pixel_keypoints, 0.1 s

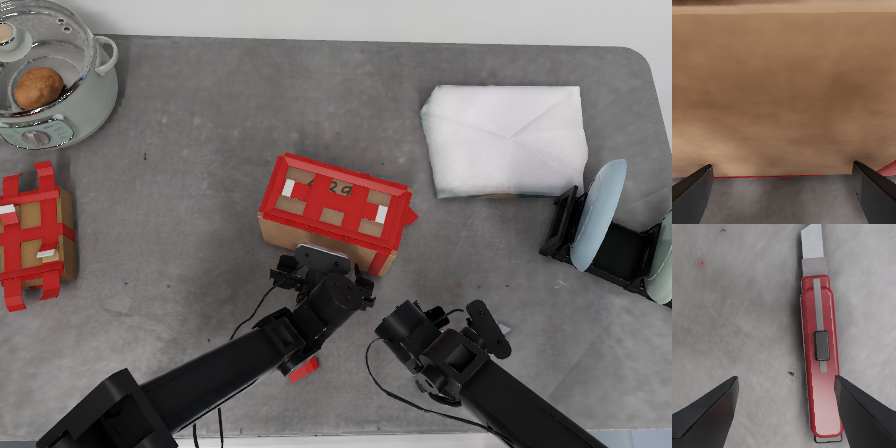R 175 197 790, 28 11 95, 47 85 -23, 56. L -9 67 858, 18 -46 87, 96 28 -4, 81. Camera 880, 5 -32 -95

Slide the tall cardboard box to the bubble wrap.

R610709500605655500631724497 L484588515526541514467516511
